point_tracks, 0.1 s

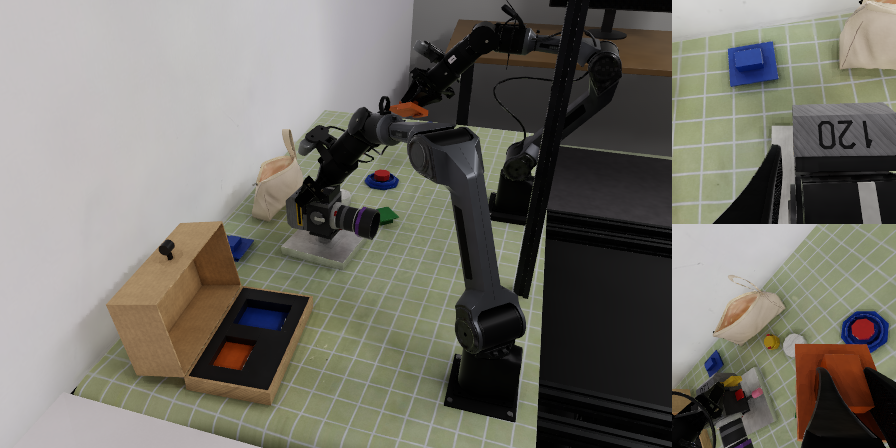R 178 -290 1430, -66 51 54, 70 17 69, 26. L -54 -71 1295, -61 50 61, 41 -46 79, 86. Camera 745, 0 -86 -52
0: (449.5, 69.2, 1.364)
1: (405.0, 99.1, 1.414)
2: (416.8, 105.2, 1.446)
10: (345.3, 159.3, 1.221)
11: (321.4, 181.0, 1.337)
12: (299.6, 201.7, 1.253)

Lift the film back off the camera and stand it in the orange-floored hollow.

0: (449.0, 67.0, 1.360)
1: (406.8, 97.8, 1.418)
2: (411.8, 100.5, 1.432)
10: (340.3, 160.8, 1.226)
11: (316.4, 180.9, 1.342)
12: (294.4, 202.3, 1.259)
